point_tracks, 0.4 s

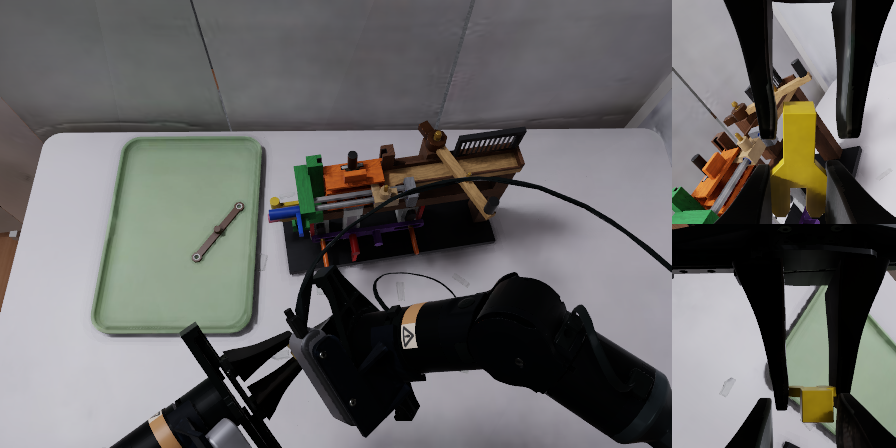R -22 129 539, -70 24 67, -49 -84 -21, 27. L -48 134 561, 79 -54 29, 50 84 21, 23. Camera 864, 0 -41 -91
0: (409.4, 340.7, 0.459)
1: (326.1, 371.0, 0.544)
2: (302.7, 333.8, 0.534)
10: (191.1, 426.4, 0.526)
11: (301.1, 368.0, 0.566)
12: (279.9, 335.4, 0.557)

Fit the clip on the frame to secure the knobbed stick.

0: (405.9, 339.5, 0.457)
1: (322.4, 369.9, 0.542)
2: (299.1, 332.9, 0.532)
10: (190.7, 426.6, 0.526)
11: (295.2, 359.4, 0.563)
12: (285.2, 344.1, 0.558)
